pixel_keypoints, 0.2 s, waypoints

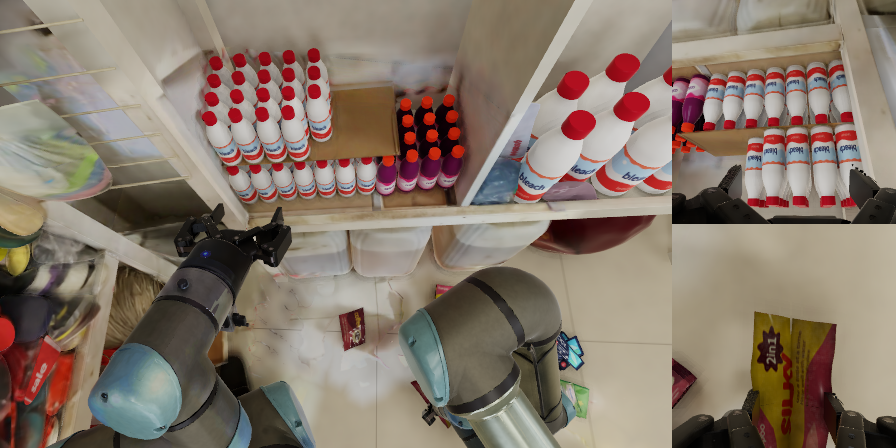R 280 478 1039, 8 38 92, -74 65 -20, 54. L -130 -21 582, 15 -58 80, -99 -9 12, 88. Camera 1253, -7 -37 -93

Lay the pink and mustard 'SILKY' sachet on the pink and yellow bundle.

R608700557612692549588715554 L385557500381475500451484500
